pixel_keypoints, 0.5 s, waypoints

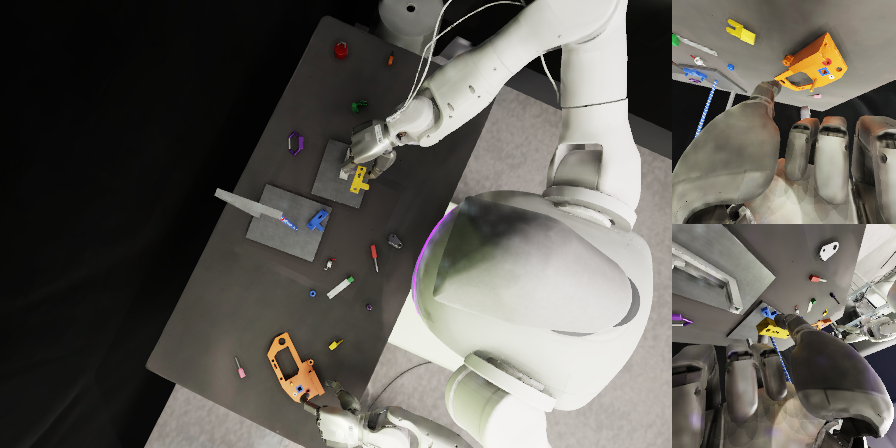R 63 -131 944, -12 41 90, 94 33 -3, 20, tips -50 -73 198, -48 -99 197, -29 -70 100, -9 -76 95, 8 -85 85. L -44 434 951, -40 -21 89, -86 41 -29, 48, tips -51 68 197, -48 126 197, -23 78 97, -4 79 90, 17 85 83. Camera 1089, 0 -9 -100

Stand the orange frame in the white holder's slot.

R534383500521423500527426500t500500500i500500500 L499790517468755514494731516t500500500i500500500
